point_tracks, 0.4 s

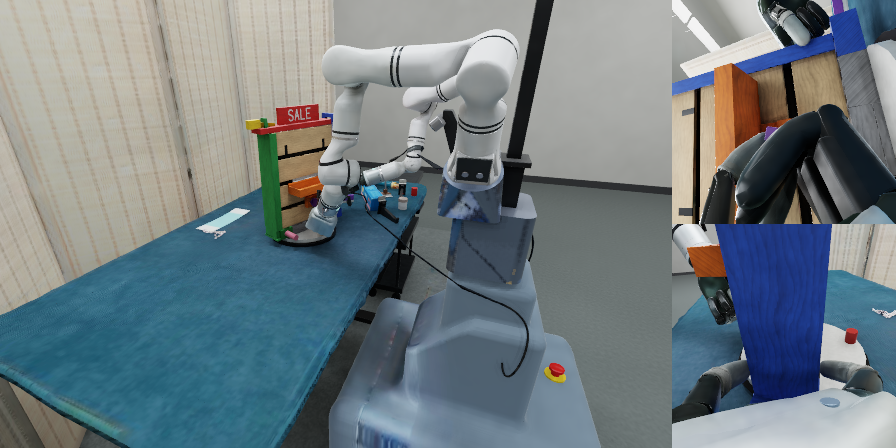R -21 -88 1197, -50 56 -65, -84 -16 51, 61, tips -4 85 134, -14 136 153, -15 87 76, -34 79 72, -51 80 66. L -53 -61 1064, -18 -58 79, -31 80 52, 28, tips 2 92 123, 21 120 149, 21 87 84, 37 78 73, 54 80 67. Camera 486, -1 -92 -40
0: (346.8, 181.7, 1.275)
1: (340.0, 200.0, 1.176)
2: (320.3, 197.1, 1.217)
3: (-0.004, 0.085, 0.134)
4: (-0.014, 0.136, 0.153)
5: (-0.015, 0.087, 0.076)
6: (-0.034, 0.079, 0.072)
7: (-0.051, 0.080, 0.066)
10: (324.9, 227.2, 0.969)
11: (316.5, 210.6, 1.077)
12: (321.0, 197.5, 1.052)
13: (0.002, 0.092, 0.123)
14: (0.021, 0.120, 0.149)
15: (0.021, 0.087, 0.084)
16: (0.037, 0.078, 0.073)
17: (0.054, 0.080, 0.067)

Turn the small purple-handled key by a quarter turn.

0: (346.9, 181.7, 1.275)
1: (339.3, 199.9, 1.177)
2: (321.0, 197.2, 1.216)
3: (-0.004, 0.084, 0.135)
4: (-0.014, 0.135, 0.153)
10: (326.5, 232.1, 0.982)
11: (317.6, 206.5, 1.069)
12: (318.2, 201.6, 1.055)
13: (0.002, 0.092, 0.124)
16: (0.037, 0.078, 0.072)
